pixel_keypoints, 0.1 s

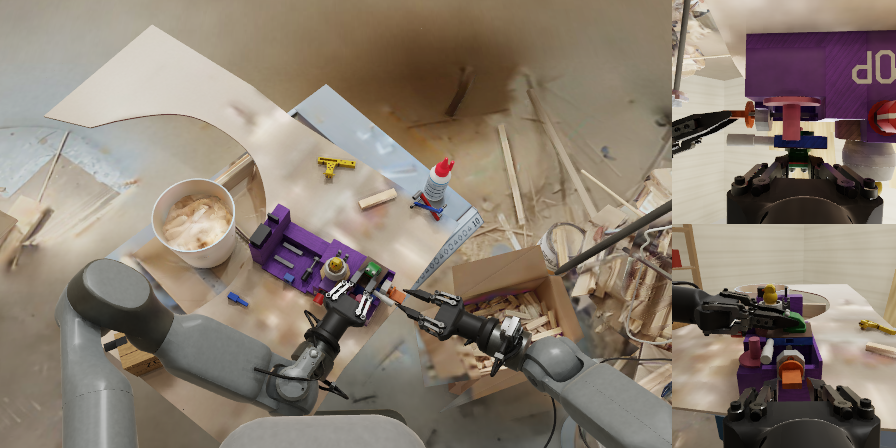R 139 154 1105, -82 -30 49, 51 -77 38, 35. L 71 94 1080, 54 -68 51, -84 -50 21, 22. Camera 1113, 1 -44 -90

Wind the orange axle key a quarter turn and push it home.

R619645502563618508568606496 L504638500532566498539574502
